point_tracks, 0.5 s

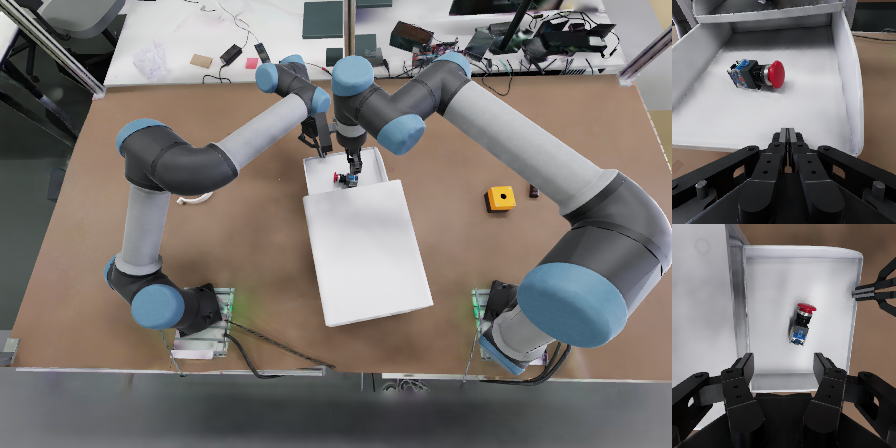R 43 -174 789, 5 32 95, -18 -93 33, 58. L -47 -246 992, 32 91 28, -95 32 2, 1. Camera 1033, -5 -32 -95
0: (351.7, 133.2, 0.676)
1: (354.5, 172.9, 0.776)
2: (348.8, 148.4, 0.802)
10: (310.4, 117.2, 0.959)
11: (319.4, 153.5, 0.993)
12: (325.2, 151.4, 0.992)

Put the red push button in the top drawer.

0: (351.8, 133.4, 0.676)
1: (354.6, 173.0, 0.776)
2: (348.9, 148.6, 0.802)
10: (309.2, 112.6, 0.947)
11: (318.6, 149.4, 0.981)
12: (324.2, 147.4, 0.980)
